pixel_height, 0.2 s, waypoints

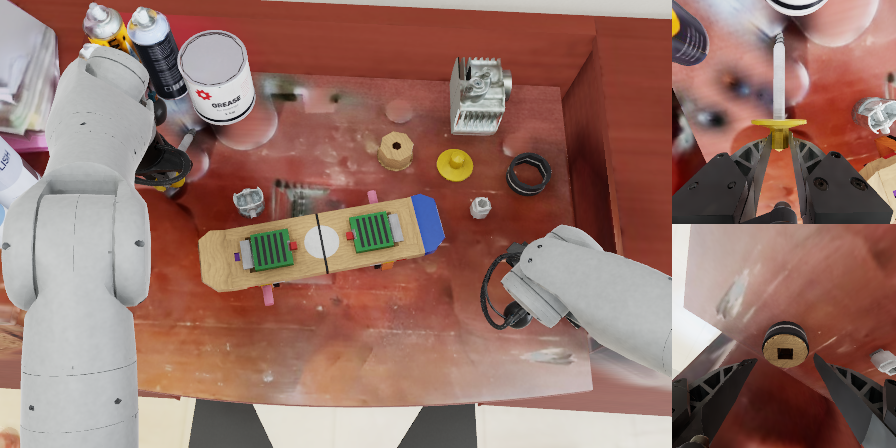R 326 910 263, 31 93 21, -65 4 76, 78. L -291 918 451, 0 100 1, 96 0 -28, 22. Camera 972, 0 93 38, 100 0 0

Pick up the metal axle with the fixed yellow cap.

R549289062500500500501 L160178062500499500478
